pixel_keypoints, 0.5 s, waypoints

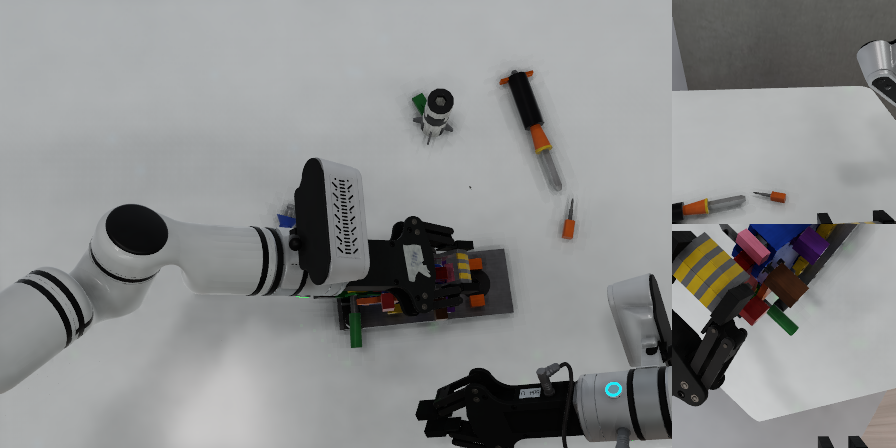R 91 180 781, -86 18 47, 40 81 43, 15. L 119 42 815, 86 4 51, 9 97 -24, 34. Camera 929, 0 -24 -97

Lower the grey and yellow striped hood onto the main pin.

R725776500592771501603806499 L517561512622581516620551506
